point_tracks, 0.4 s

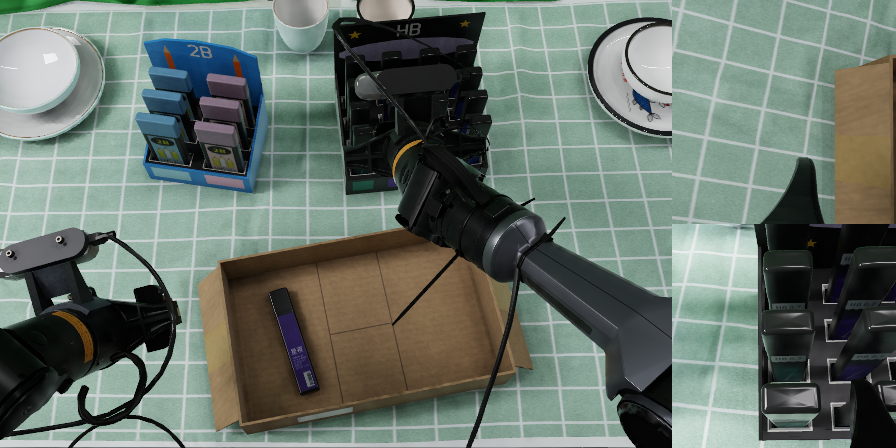R 76 -99 830, -5 -33 94, 100 -10 2, 22. L -192 89 702, 15 -4 99, 95 -25 -15, 64. Camera 851, -1 -39 -92
0: (421.5, 161.7, 0.717)
1: (385.3, 136.4, 0.829)
2: (423.2, 132.8, 0.830)
10: (66.8, 343.2, 0.583)
11: (172.5, 307.7, 0.695)
12: (91.0, 328.7, 0.708)

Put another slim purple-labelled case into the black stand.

0: (421.1, 163.2, 0.719)
1: (395.1, 136.7, 0.832)
2: (412.9, 135.0, 0.832)
10: (67.1, 343.3, 0.583)
11: (173.4, 307.7, 0.695)
12: (90.7, 328.9, 0.708)
